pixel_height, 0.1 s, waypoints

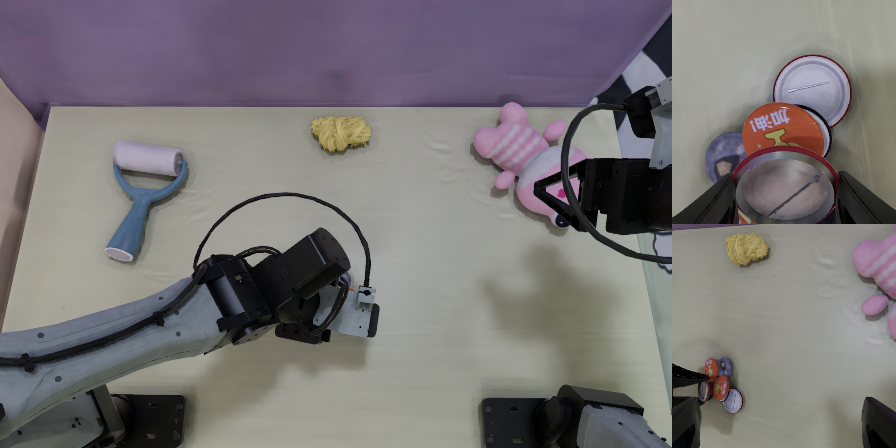R 249 474 192, -46 78 43, 89 42 19, 80. L -16 690 100, 41 91 9, -15 16 -98, 49. Camera 744, -1 95 30, 100 1 0

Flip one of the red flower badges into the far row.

R528209252495493519499 L327302075500502483495
